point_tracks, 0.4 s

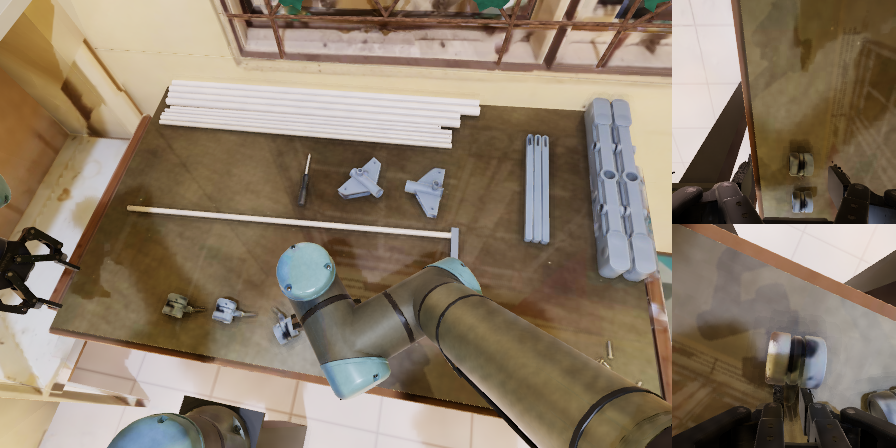R -9 195 789, 9 44 89, -97 23 -2, 15. L -482 110 715, 50 46 73, 21 -89 41, 65. Camera 811, -9 -44 -89
0: (324.3, 307.8, 0.682)
1: (340.1, 321.3, 0.790)
2: (322.6, 325.6, 0.789)
10: (-11.6, 259.2, 0.627)
11: (76.4, 263.6, 0.732)
12: (53.0, 309.2, 0.697)

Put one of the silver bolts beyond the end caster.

0: (324.4, 307.3, 0.676)
1: (340.8, 320.8, 0.783)
2: (322.1, 325.4, 0.783)
10: (-11.5, 259.2, 0.627)
11: (76.5, 263.5, 0.732)
12: (53.0, 309.3, 0.697)
